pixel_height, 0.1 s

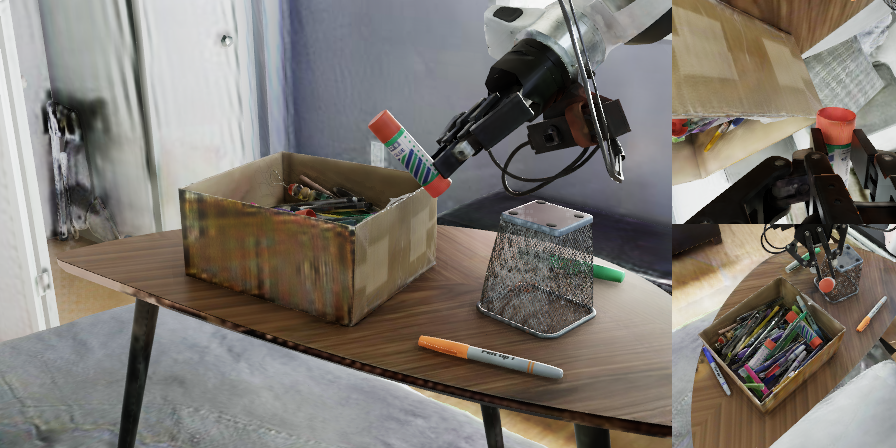R 108 229 797, -70 53 -48, 33 -36 -87, 23. Camera 381, 0 35 94, 100 0 0

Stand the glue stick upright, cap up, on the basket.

R478139181501489532477
